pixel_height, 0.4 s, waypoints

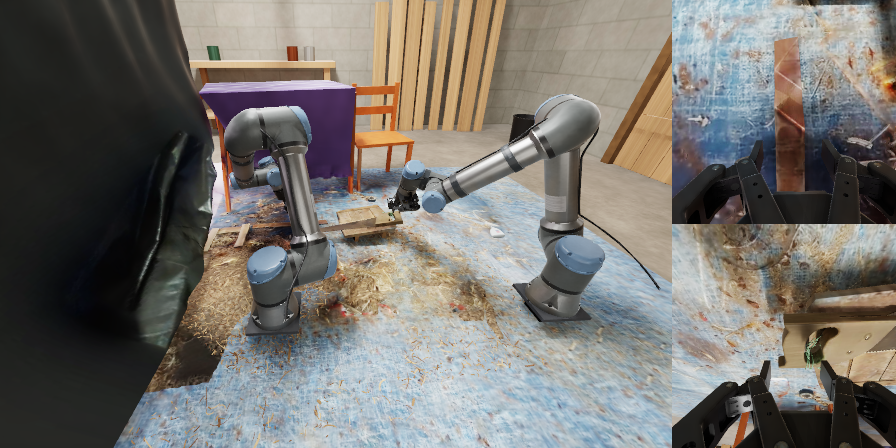R 304 627 1108, 3 86 51, -100 7 -6, 54. L -214 715 1213, 37 93 5, 11 0 -99, 63. Camera 780, 0 54 84, 100 0 0

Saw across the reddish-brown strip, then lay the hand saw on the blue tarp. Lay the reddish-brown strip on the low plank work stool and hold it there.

R398216101500501501496 L296223013500500500499
